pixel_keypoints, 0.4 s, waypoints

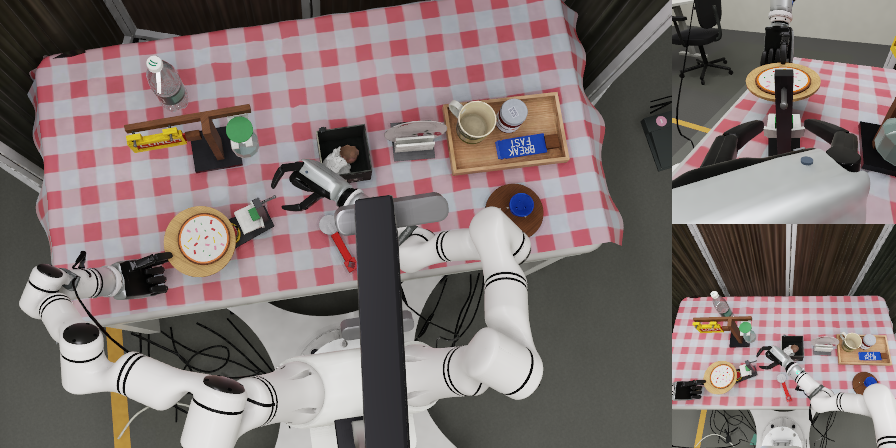R -115 -57 1709, -86 47 19, -44 -88 15, 39, tips 2 70 130, 4 130 137, -8 89 82, -26 88 79, -46 93 78. L -338 65 1741, 89 -45 7, 0 16 99, 5, tips -3 80 128, -1 111 134, 9 85 83, 27 86 78, 45 93 75. Camera 1814, 0 -17 -99

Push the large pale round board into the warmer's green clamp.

R492420503448483501434441502t500501500i500499500m500500500l500500500 L289584501342545500341544503t500500500
